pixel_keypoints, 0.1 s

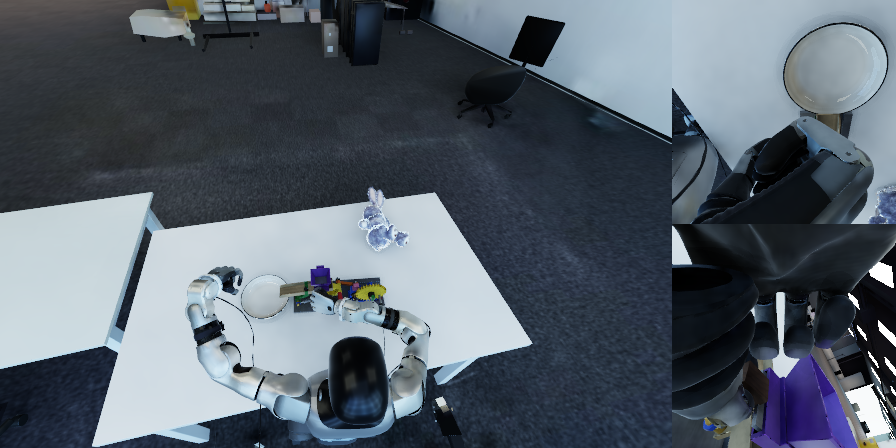R -49 246 964, -6 -12 99, 100 -6 5, 17, tips 7 -82 133, 6 -111 132, 13 -77 86, 27 -80 86, 39 -82 70. L -301 196 864, 32 68 66, 1 -70 71, 15, tips 9 79 132, 5 106 131, 10 78 86, 25 81 82, 38 84 71. Camera 1011, 2 -66 -75

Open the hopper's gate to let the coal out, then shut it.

R486628500484606501489605500t500500500m500500500r500500500 L379561500404586504401604496t500500500i500500500m500500500l500500500
